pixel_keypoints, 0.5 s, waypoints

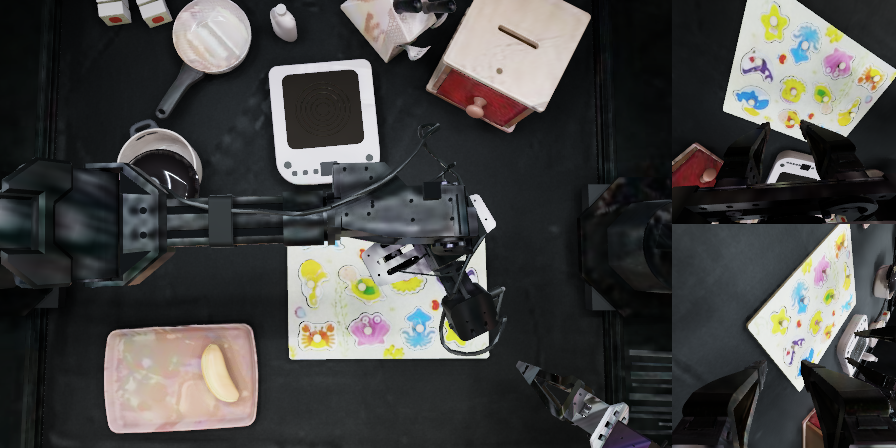R 251 193 579, -62 -36 70, -57 -41 -71, 29. L 107 32 591, 6 19 98, -89 46 -4, 42. Camera 677, 2 -7 -100

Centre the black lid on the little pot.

R791816498699728507686715491 L591512491555553493600518493
